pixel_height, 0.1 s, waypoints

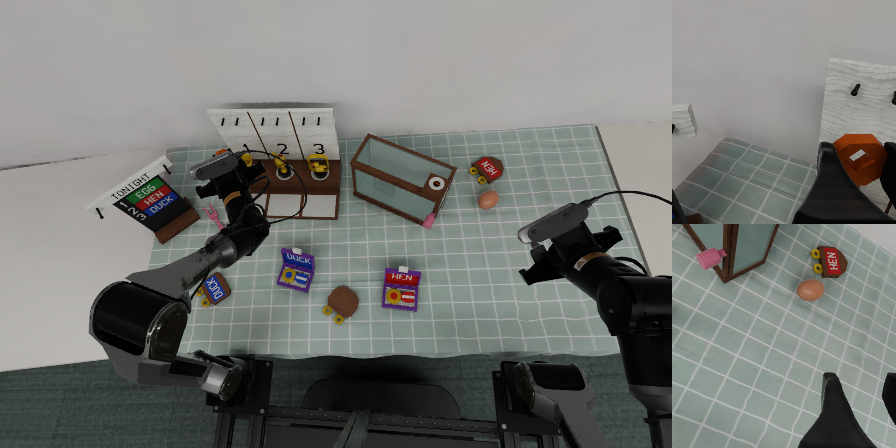R 303 601 215, 2 79 61, 87 -32 38, 34. L -307 633 443, -41 19 89, 91 2 41, 28. Camera 850, -9 91 40, 100 9 0

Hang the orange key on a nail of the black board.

R546242249500501500501 L194172214502483501472
